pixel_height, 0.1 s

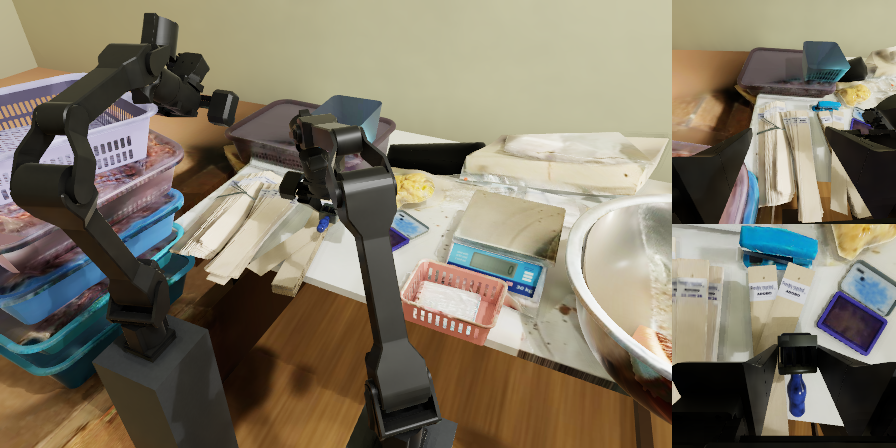R -23 577 845, 13 93 35, 94 0 -35, 37. L -257 372 891, 29 65 70, 92 0 -38, 86. Camera 654, -1 59 81, 100 1 0

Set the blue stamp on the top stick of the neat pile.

R316214075499529501489 L212116282500500500500
